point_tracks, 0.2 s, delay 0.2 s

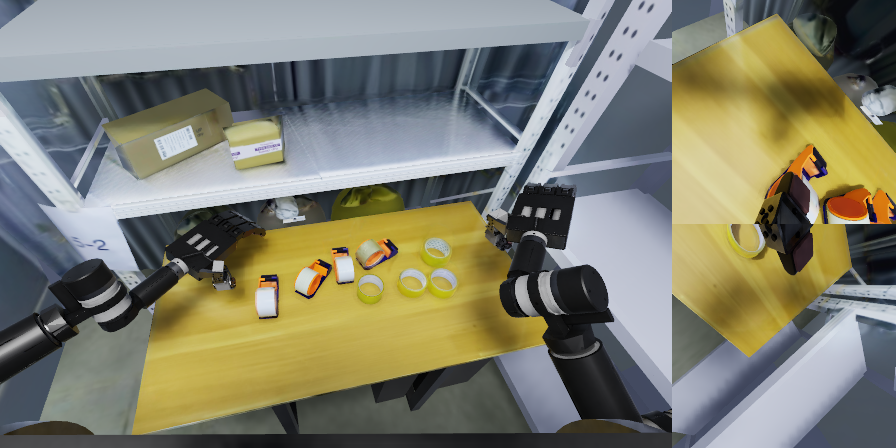R 467 33 811, -19 -18 97, 98 -8 17, 117, tips -38 84 167, 69 210 227, 66 238 202, 64 257 170. L -298 128 908, 79 37 48, 27 50 -82, 122, tips -35 -91 164, 70 -223 214, 65 -250 189, 62 -267 155. Base. Camera 932, 1 -66 -75
0: (561.1, 249.0, 0.695)
1: (496.0, 239.5, 0.800)
2: (543.7, 234.6, 0.823)
3: (-0.038, 0.084, 0.167)
4: (0.069, 0.210, 0.227)
5: (0.066, 0.238, 0.202)
6: (0.064, 0.257, 0.170)
10: (187.9, 255.6, 0.850)
11: (230.9, 285.5, 0.850)
12: (230.9, 254.7, 0.967)
13: (-0.035, -0.091, 0.164)
14: (0.070, -0.223, 0.214)
15: (0.065, -0.250, 0.189)
16: (0.062, -0.267, 0.155)
base: (0.000, 0.000, 0.000)

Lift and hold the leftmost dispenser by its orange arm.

0: (561.2, 249.1, 0.695)
1: (496.1, 239.5, 0.800)
2: (543.8, 234.6, 0.823)
3: (-0.037, 0.084, 0.167)
10: (197.7, 256.3, 0.876)
11: (235.3, 288.5, 0.856)
12: (242.7, 257.7, 0.978)
13: (-0.034, -0.091, 0.164)
15: (0.065, -0.250, 0.188)
16: (0.061, -0.267, 0.155)
